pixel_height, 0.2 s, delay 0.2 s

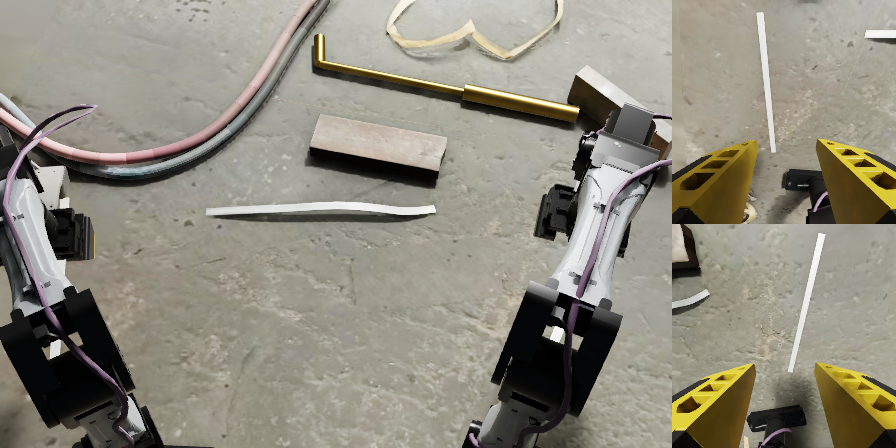R 322 1063 609, 2 98 19, 97 3 -26, 59. L -373 1068 587, 0 99 17, 100 -2 8, 59. Camera 1246, 0 86 51, 100 0 0

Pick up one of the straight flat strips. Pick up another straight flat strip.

R583268084480520505492 L046288082482498500494
